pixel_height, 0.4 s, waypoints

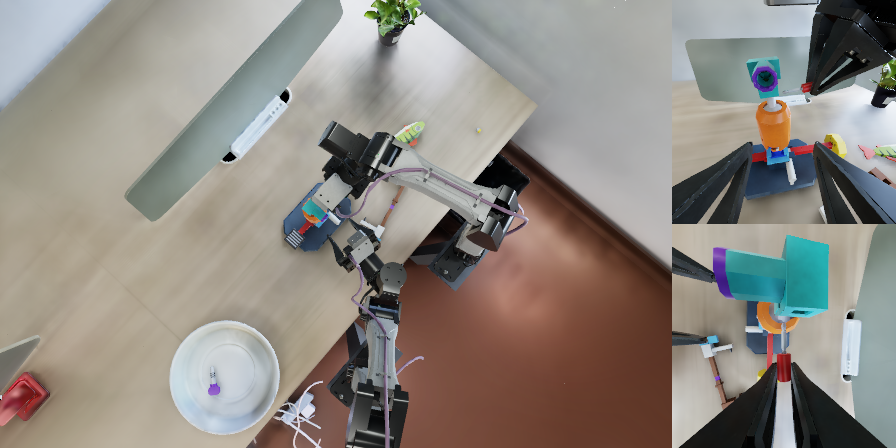R -10 952 186, -41 90 -15, -75 -24 62, 13. L 11 985 82, -61 18 77, 78 1 62, 60. Camera 1176, 0 100 10, 100 0 0

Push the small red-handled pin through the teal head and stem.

R331187230497501505487 L341231191500500500501
